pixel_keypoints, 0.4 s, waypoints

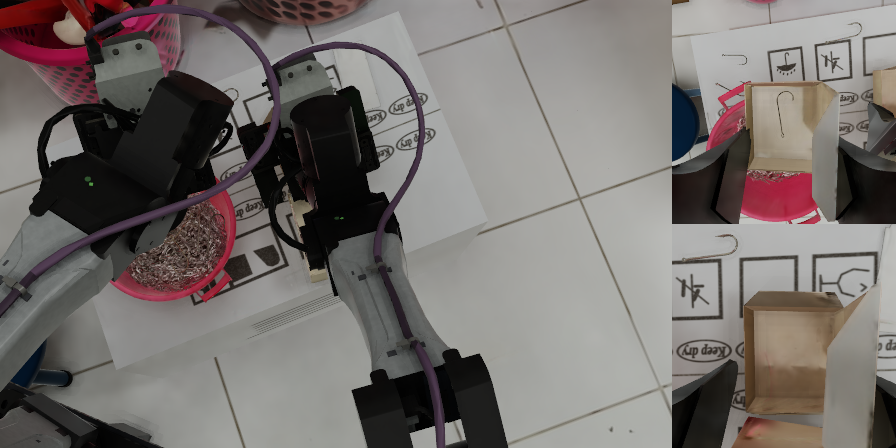R -38 -87 975, -29 -52 80, 93 -37 10, 84. L -185 -64 852, -23 -41 88, 96 -26 13, 55. Camera 966, 0 -22 -98

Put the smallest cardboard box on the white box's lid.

R514497410438434419523385419 L325476500354394500285419500
